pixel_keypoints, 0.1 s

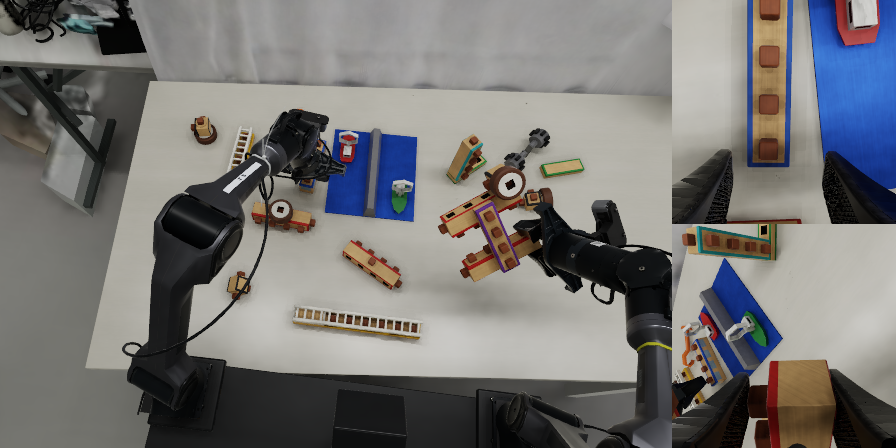R 328 23 793, -33 -22 92, 47 80 36, 43. L -57 -113 995, 5 17 98, 97 24 -9, 52. Camera 950, 2 -39 -92

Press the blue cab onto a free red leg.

R748550500689513510692527491 L465396513486426513457416511
